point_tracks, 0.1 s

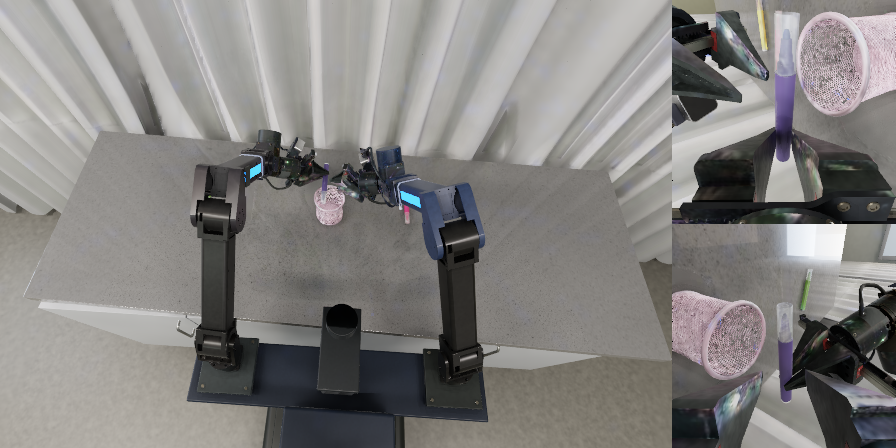R 2 -111 1011, -82 -5 57, -50 -44 -75, 40. L -36 -145 1045, 84 5 54, -51 39 77, 14. Camera 1015, 1 -45 -89
0: (374.1, 183.7, 0.942)
1: (341.8, 189.9, 1.033)
2: (331.2, 178.8, 0.989)
10: (285.6, 168.5, 0.981)
11: (320.6, 176.9, 1.058)
12: (326.4, 171.2, 1.032)

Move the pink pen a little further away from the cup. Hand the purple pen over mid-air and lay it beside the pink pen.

0: (373.9, 183.5, 0.941)
1: (341.6, 189.5, 1.033)
2: (330.9, 178.3, 0.987)
10: (285.6, 168.0, 0.979)
11: (322.1, 175.1, 1.051)
12: (325.4, 171.7, 1.035)
